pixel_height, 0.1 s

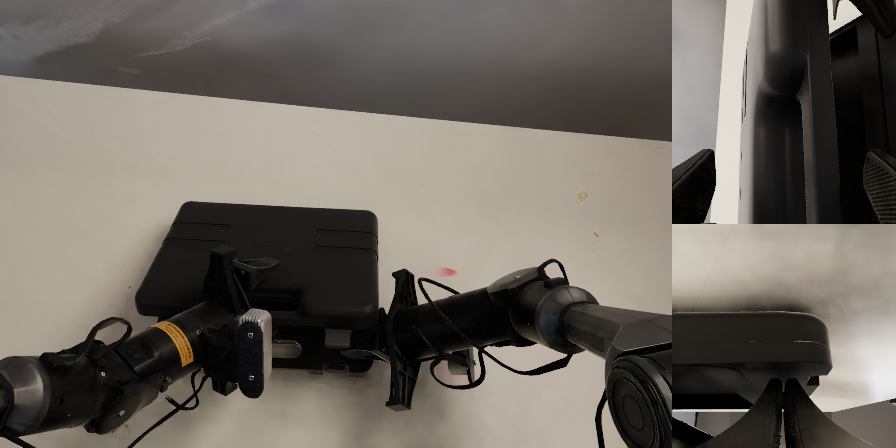R 22 691 293, -75 65 7, -10 0 -100, 0. L -77 625 324, 57 50 65, -5 81 -58, 76. Camera 736, 0 82 57, 100 0 0

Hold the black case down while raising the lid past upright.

R364356024498502493500 L268295100501500505500
